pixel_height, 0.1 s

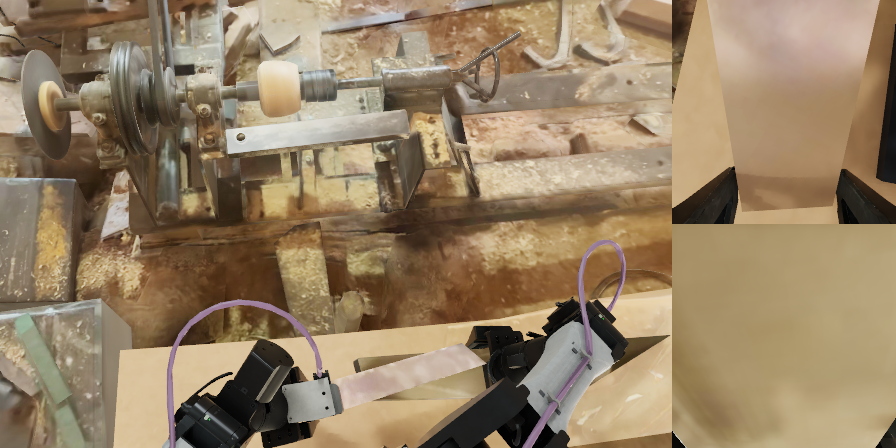R 222 904 89, -42 90 -5, 7 -2 -100, 75. L -44 906 43, 51 85 11, 22 -1 -97, 50. Camera 1011, 0 93 36, 100 0 0

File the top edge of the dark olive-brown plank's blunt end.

R474374107500500500459 L304401107507506492496
